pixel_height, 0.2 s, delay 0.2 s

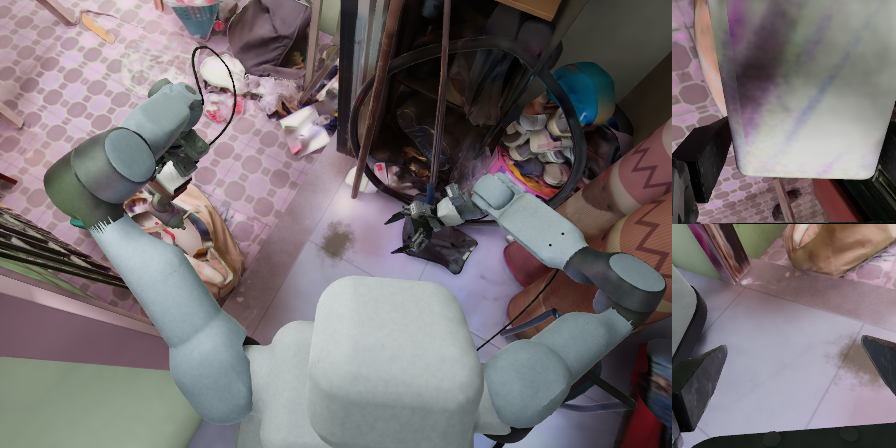R 151 1114 371, -81 55 -21, -12 19 97, 91. L -454 1025 527, -44 90 -4, -53 -30 -79, 78. Camera 1427, 1 94 35, 100 -1 0

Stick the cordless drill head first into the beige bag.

R389238313500500500501 L159170402501497503458
